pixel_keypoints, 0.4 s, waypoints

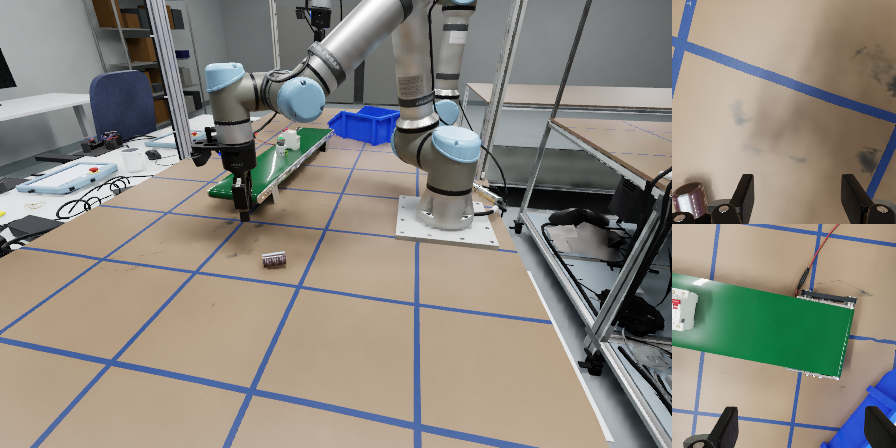R -71 -655 1337, -9 85 52, 7 -52 85, 88. L -216 -29 809, 0 87 49, -13 -49 86, 64. Camera 458, 0 -87 -49

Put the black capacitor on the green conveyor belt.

R485204500 L430455391433513407437547391
